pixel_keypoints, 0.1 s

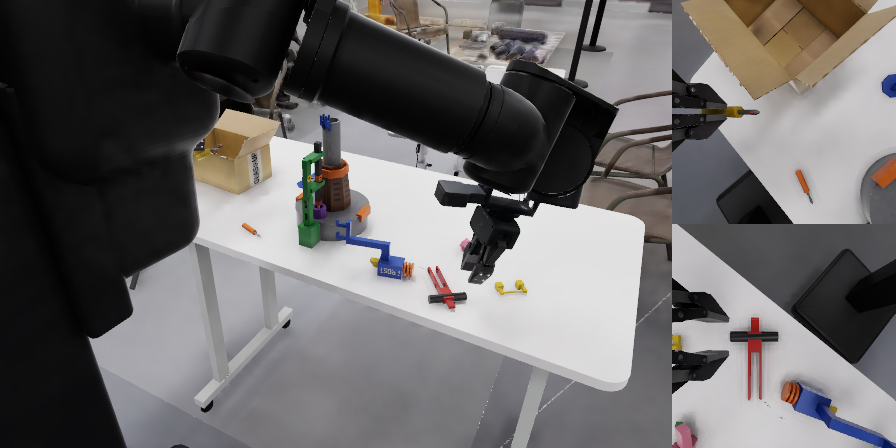R 255 87 934, -25 84 48, -13 -52 85, 33. L -323 -189 1183, -14 83 54, 25 56 -79, 6. Camera 631, -1 -85 -52

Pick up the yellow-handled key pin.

R662488500641584497630557503 L378332510372406507372401502
